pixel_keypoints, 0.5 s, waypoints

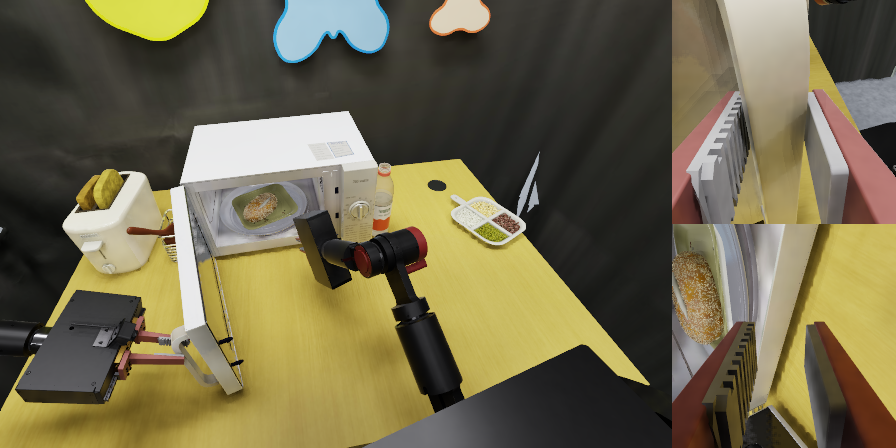R -74 44 722, -41 -2 91, 33 93 17, 18. L -237 189 478, 95 18 27, 7 69 -73, 20. Base. Head -20 43. Camera 638, -1 -73 -69

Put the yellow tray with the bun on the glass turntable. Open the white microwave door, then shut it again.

R525540480491512472507531491 L310664519397668561398650529 B500500502 E501500
